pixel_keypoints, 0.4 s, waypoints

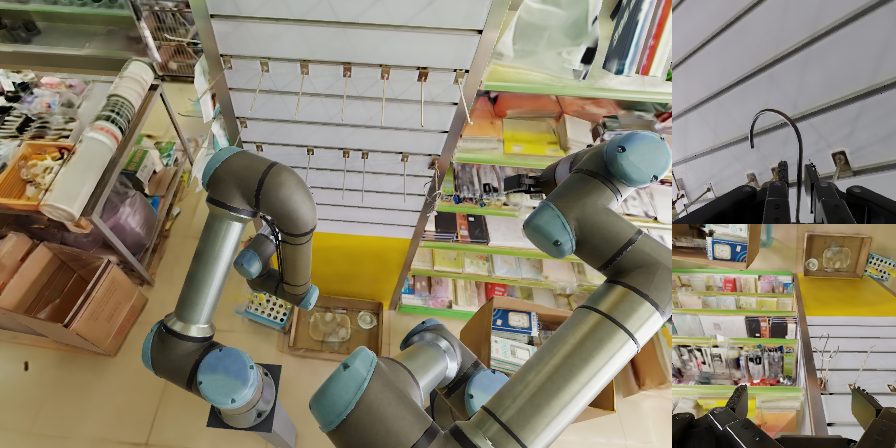R 409 -69 826, 3 6 100, -100 -7 3, 87. L -93 -91 1230, 48 -68 56, -80 -60 -5, 16. Camera 2235, 1 -55 -84

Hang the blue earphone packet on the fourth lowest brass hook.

R724437500721454500665448500 L441513477450459477475487480
